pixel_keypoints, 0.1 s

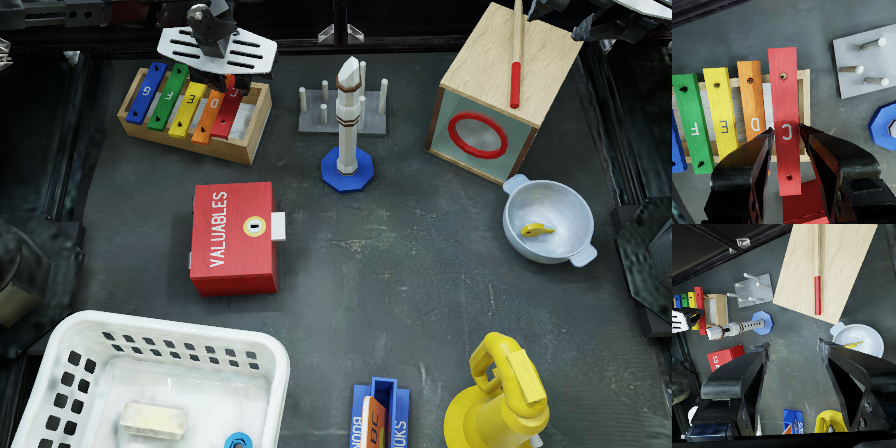R 224 -203 593, -25 1 97, 92 30 23, 45. L -148 -195 849, 7 20 98, 98 19 -11, 24. Camera 770, -1 -45 -89

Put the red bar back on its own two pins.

R811132500694181500747218500 L377247516405310515392307511
